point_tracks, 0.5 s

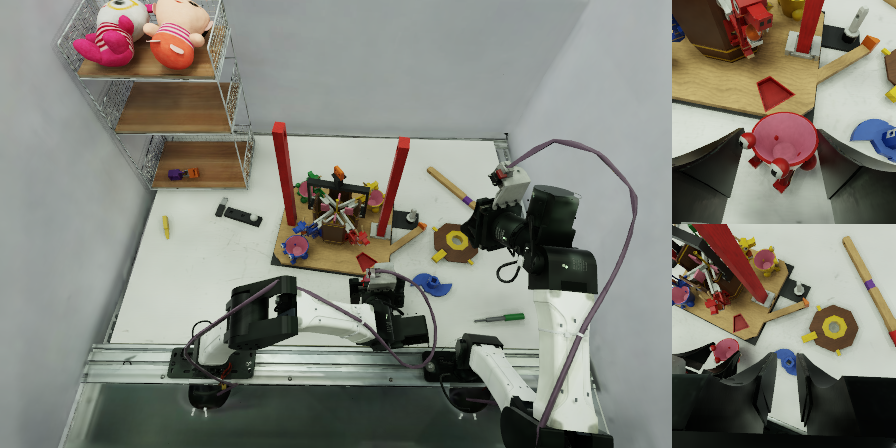R 284 3 771, -31 -38 87, 95 -21 25, 20. L 96 145 929, -1 -68 74, 100 -6 -3, 75. Camera 953, 3 -51 -86
0: (513.5, 250.7, 0.667)
1: (463.5, 227.3, 0.766)
2: (479.7, 223.3, 0.776)
10: (379.0, 322.9, 0.841)
11: (393.0, 280.4, 0.927)
12: (355.4, 282.4, 0.931)

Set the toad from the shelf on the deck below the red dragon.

0: (513.4, 250.7, 0.667)
1: (463.4, 227.2, 0.766)
2: (479.6, 223.3, 0.776)
10: (376.8, 322.6, 0.849)
11: (381.9, 279.4, 0.933)
12: (360.6, 280.1, 0.931)
